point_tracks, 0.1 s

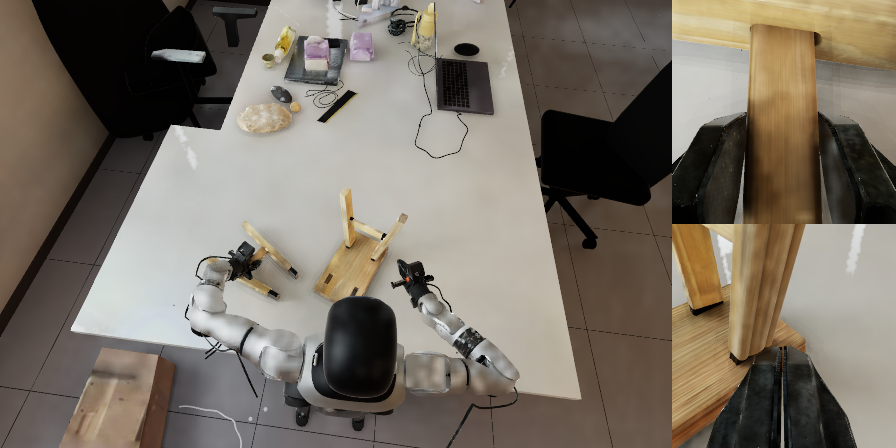R 179 108 1045, -34 -63 70, 94 -29 21, 0. L -240 105 1129, 41 -15 90, 80 53 -28, 26. Camera 1057, 3 -52 -86
0: (422.2, 295.6, 0.961)
1: (397.1, 263.9, 1.043)
2: (403.6, 261.6, 1.047)
10: (229.5, 269.4, 1.021)
11: (261.8, 263.4, 1.122)
12: (250.3, 254.9, 1.135)

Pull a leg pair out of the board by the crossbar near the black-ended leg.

0: (422.5, 293.5, 0.961)
1: (399.3, 260.5, 1.042)
2: (406.0, 258.6, 1.046)
10: (227.2, 269.2, 1.027)
11: (255.8, 260.7, 1.133)
12: (250.7, 257.3, 1.138)
